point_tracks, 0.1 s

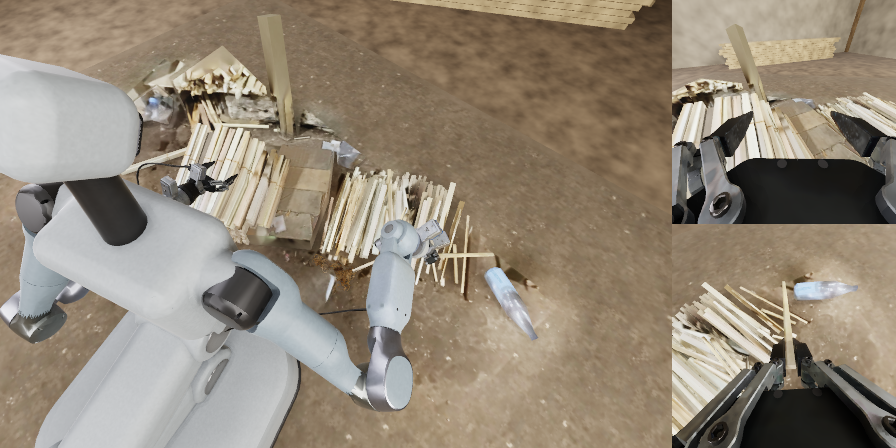R 335 104 1101, 57 24 78, 33 81 -48, 12. L -382 -196 1157, 51 -58 63, 85 47 -25, 101. Camera 1290, 0 -51 -86
0: (423.8, 249.0, 1.007)
1: (434.8, 251.3, 1.109)
2: (439.3, 259.5, 1.094)
10: (199.9, 185.3, 1.081)
11: (240.0, 175.4, 1.141)
12: (213.4, 160.4, 1.172)

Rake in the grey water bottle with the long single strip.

0: (424.7, 249.5, 1.006)
1: (436.6, 253.5, 1.104)
2: (439.5, 258.6, 1.094)
